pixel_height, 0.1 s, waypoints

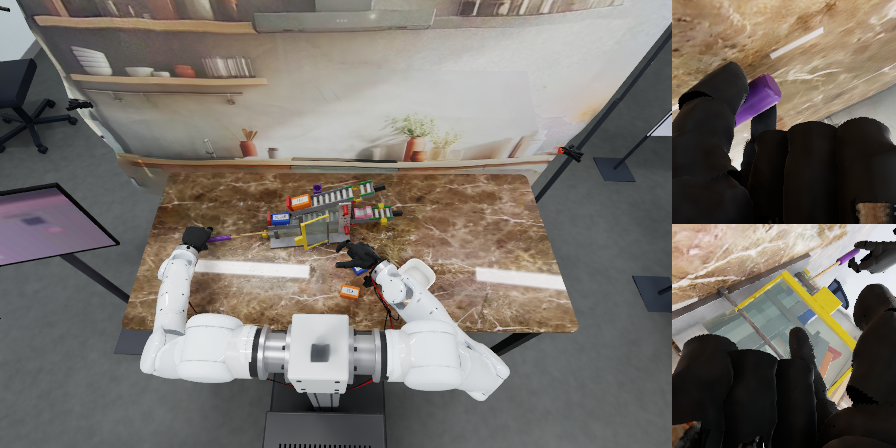R 18 1123 552, -99 15 -3, 0 -20 -98, 45, tips -4 -112 212, 8 -174 198, -24 -127 100, -12 -128 91, 9 -120 81. L -496 1228 682, 13 94 32, -17 -29 94, 18, tips -18 129 201, -11 150 191, -28 125 101, -16 123 93, 2 118 87. Camera 1264, 0 85 53, 100 0 0

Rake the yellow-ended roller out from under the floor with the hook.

R340259141500500500503t501500500i500500500 L210238038501502500482t499500500i500500500l500500500
